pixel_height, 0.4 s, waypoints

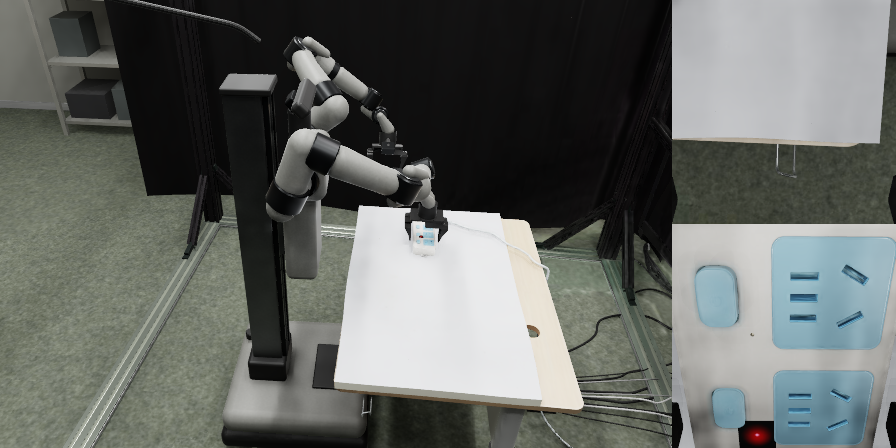R 285 1038 1438, 0 100 2, 100 0 -10, 87. L 172 916 1656, -3 94 -34, -100 0 7, 88. Base. Camera 1066, 0 56 83, 100 0 0

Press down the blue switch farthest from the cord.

R424230061500500499493 L386171150500500500501
